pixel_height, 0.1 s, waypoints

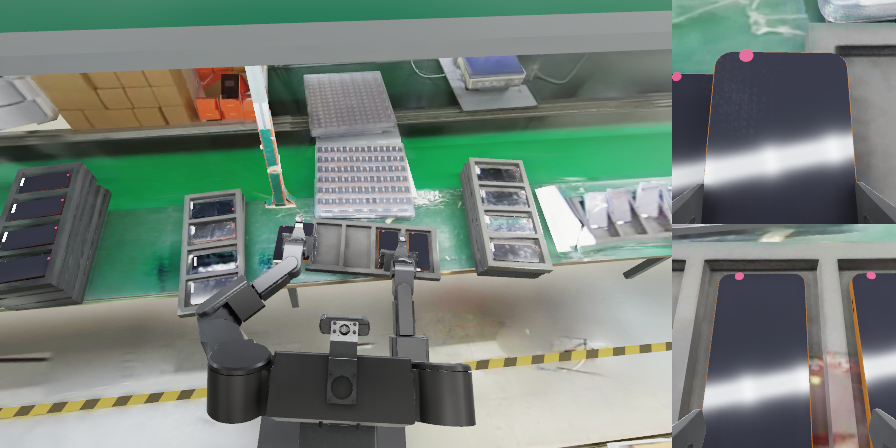R 237 1124 573, 6 69 72, 100 0 -8, 81. L -107 1129 629, 5 77 63, 100 0 -8, 74. Camera 1198, 2 85 53, 100 -2 0

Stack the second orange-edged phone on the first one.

R390251056488501501501 L293242058501500499459
